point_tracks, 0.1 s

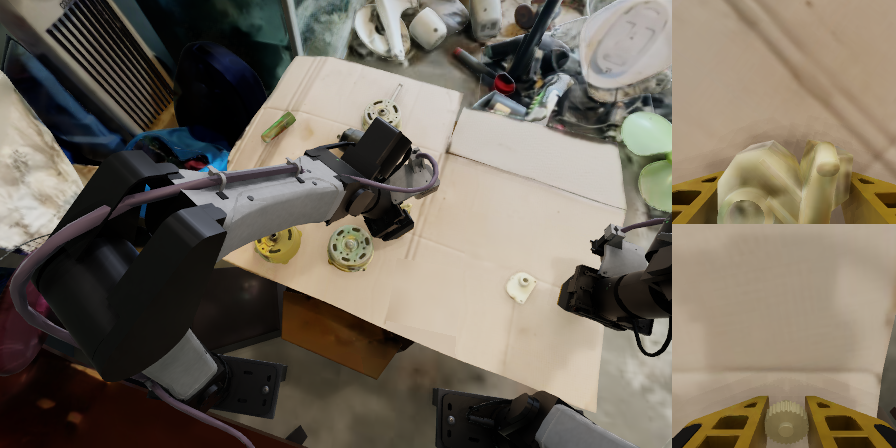R 390 127 556, 10 29 95, 92 34 -20, 17. L 105 -25 629, 49 13 86, 42 83 -37, 50. Camera 601, -6 -37 -93
0: (631.8, 296.6, 0.442)
1: (566.4, 298.6, 0.560)
2: (591.0, 307.5, 0.552)
10: (366.4, 196.8, 0.526)
11: (403.3, 226.1, 0.616)
12: (384.9, 194.7, 0.642)

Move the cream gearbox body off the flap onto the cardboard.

0: (633.6, 296.1, 0.439)
1: (554.8, 293.5, 0.561)
2: (605.5, 312.0, 0.545)
10: (366.2, 195.0, 0.521)
11: (409.0, 233.7, 0.604)
12: (380.1, 184.4, 0.644)
